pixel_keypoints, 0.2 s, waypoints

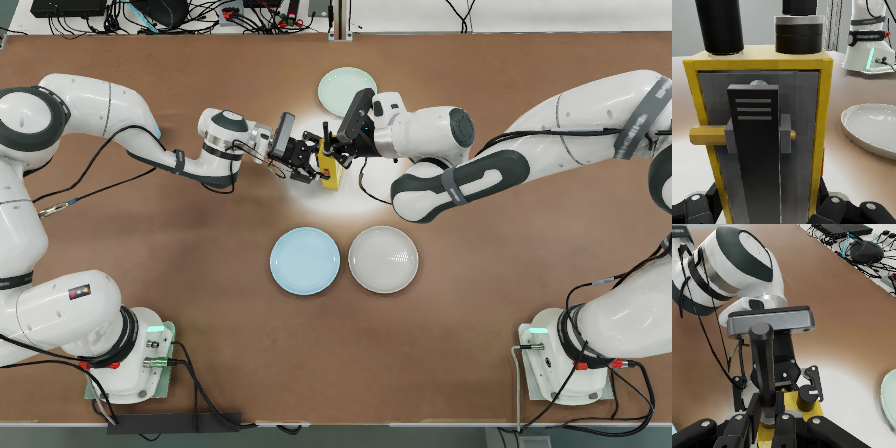R -11 -191 959, -67 -7 73, 39 -88 27, 17. L -14 -160 1109, 93 30 20, -23 92 -33, 71. Camera 1055, -1 -35 -94

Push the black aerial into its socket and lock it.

R529393500494398510499389505 L455404504493439513498416501
